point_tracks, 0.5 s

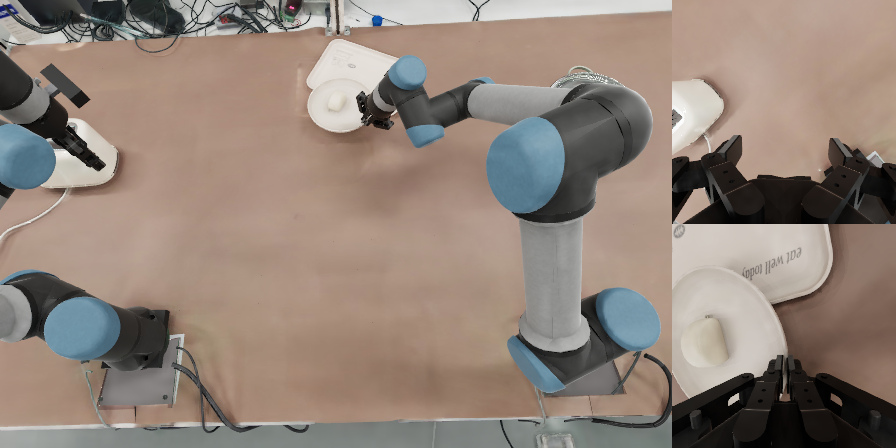R 88 -298 1147, -25 11 96, 72 69 10, 4. L -507 -144 815, 4 35 94, 75 61 -26, 85. Camera 1022, -4 -37 -93
0: (381.9, 103.0, 1.032)
1: (363.9, 116.9, 1.146)
2: (369.8, 122.8, 1.149)
10: (43.6, 118.1, 0.702)
11: (101.8, 168.1, 0.801)
12: (71.4, 138.9, 0.828)

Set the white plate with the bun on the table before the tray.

0: (368.8, 157.7, 0.985)
1: (352.9, 164.8, 1.100)
2: (357.5, 170.5, 1.102)
10: (43.6, 118.2, 0.702)
11: (101.8, 168.1, 0.801)
12: (71.4, 138.9, 0.828)
